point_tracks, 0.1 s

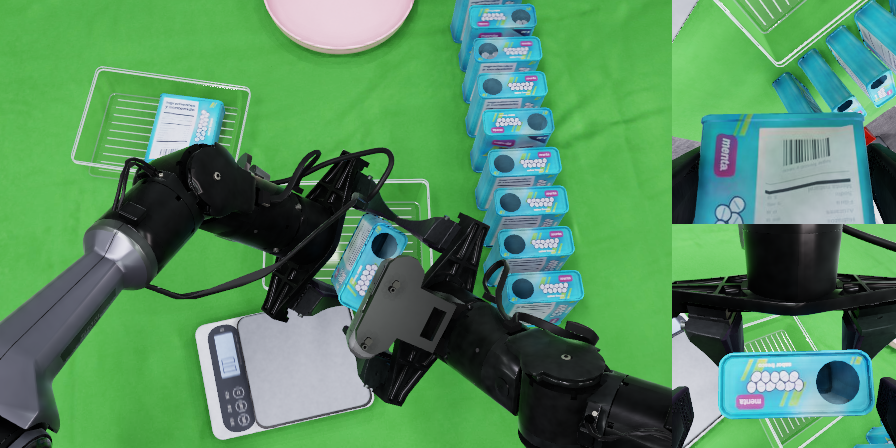R 40 48 743, -52 -31 80, 43 -90 -7, 99. L 24 30 818, 63 28 73, 46 -88 -6, 81. Camera 948, 0 -39 -92
0: (469.0, 334.8, 0.647)
1: (351.5, 338.7, 0.747)
2: (411.0, 217.2, 0.739)
10: (276.9, 220.9, 0.731)
11: (385.4, 209.3, 0.815)
12: (336.9, 301.2, 0.822)

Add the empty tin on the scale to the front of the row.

0: (454.9, 323.3, 0.662)
1: (341.2, 327.6, 0.762)
2: (401.1, 208.4, 0.754)
10: (277.0, 221.0, 0.731)
11: (384.1, 211.9, 0.815)
12: (338.6, 298.3, 0.821)
